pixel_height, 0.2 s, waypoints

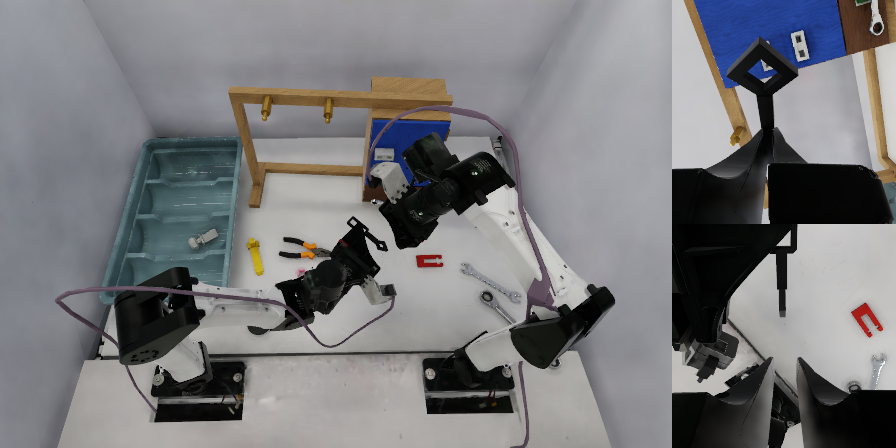R 141 671 384, -40 90 18, 59 11 80, 19. L 59 714 431, 58 13 81, -26 96 4, 6. Camera 942, 1 85 53, 100 -1 0

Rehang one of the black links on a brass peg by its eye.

R402240272498498500501 L359230229500500500494
